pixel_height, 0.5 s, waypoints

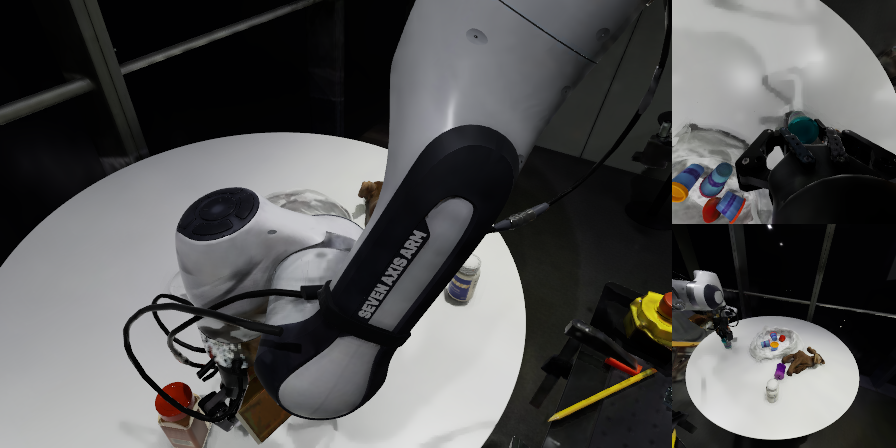R -101 568 276, -1 100 0, -70 -1 -71, 51. Camera 608, 0 65 76, 100 0 0

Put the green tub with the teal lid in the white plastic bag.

R257341090500500499459
